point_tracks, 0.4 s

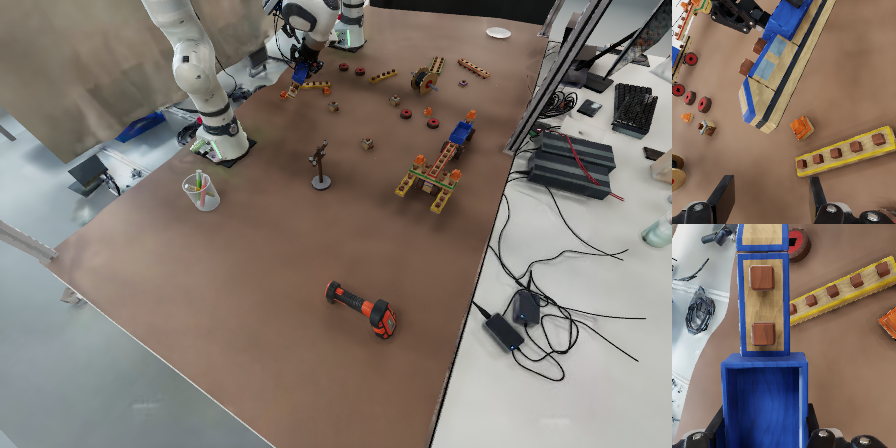R -146 -657 1189, -37 13 92, 88 36 30, 53. L -151 -854 1271, 51 83 22, -75 31 58, 55. Camera 765, -2 -56 -83
0: (309.6, 50.6, 1.078)
1: (293.8, 65.8, 1.178)
2: (309.5, 74.8, 1.200)
10: (288.5, 11.0, 1.245)
11: (297.4, 42.9, 1.293)
12: (308.6, 31.5, 1.250)

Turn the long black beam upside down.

0: (319.1, 48.5, 1.088)
1: (302.7, 56.4, 1.180)
2: (308.1, 63.2, 1.197)
10: (281.9, 15.9, 1.274)
11: (295.4, 42.1, 1.290)
12: (301.5, 26.0, 1.236)
